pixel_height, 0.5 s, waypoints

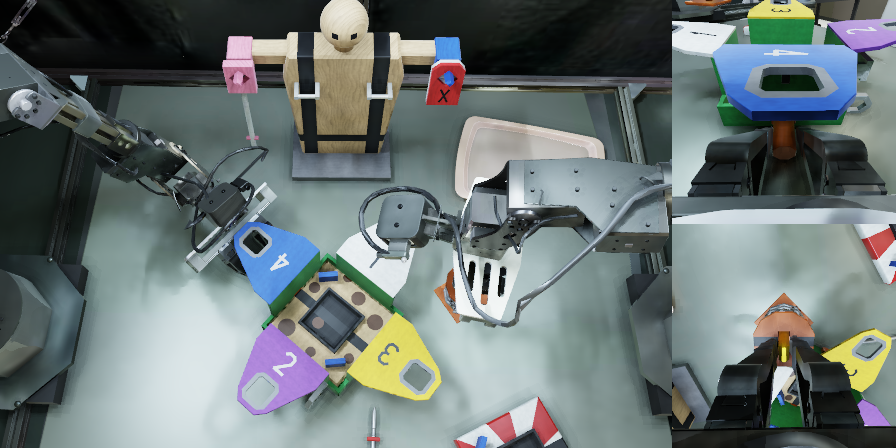R 160 650 210, 0 100 -1, -23 -1 -97, 9. L -77 787 262, 69 36 -63, -67 -2 -74, 21. Camera 808, 0 92 40, 100 0 0

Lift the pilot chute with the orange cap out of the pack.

R467293108501499500491 L279276021500500500479
